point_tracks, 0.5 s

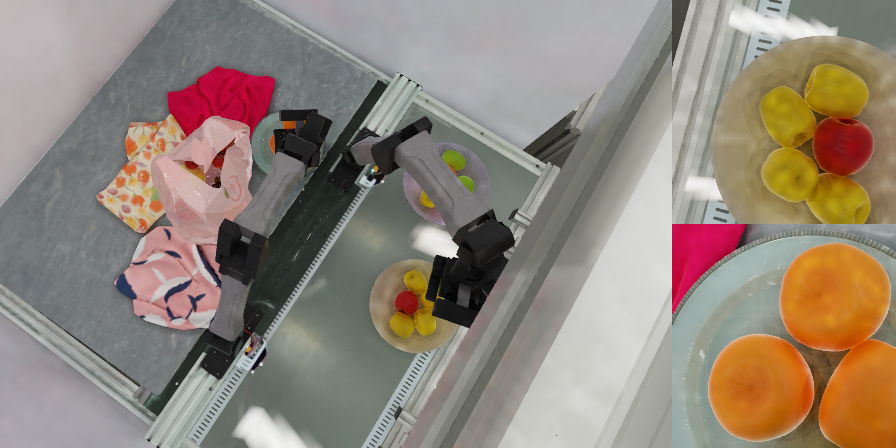R -123 -174 1053, -31 -30 90, 95 -11 29, 59. L 256 127 839, -7 57 82, -94 -31 14, 60. Camera 1053, 0 -19 -98
0: (301.8, 169.0, 0.945)
1: (277.6, 162.3, 1.041)
2: (305.7, 160.6, 1.064)
10: (471.1, 253.8, 0.741)
11: (434.0, 275.5, 0.845)
12: (469.5, 287.4, 0.834)

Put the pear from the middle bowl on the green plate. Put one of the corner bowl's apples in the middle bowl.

0: (300.7, 168.1, 0.950)
1: (278.1, 162.0, 1.048)
2: (303.6, 160.5, 1.069)
10: (471.3, 253.8, 0.740)
11: (435.8, 276.2, 0.843)
12: (468.3, 287.1, 0.833)
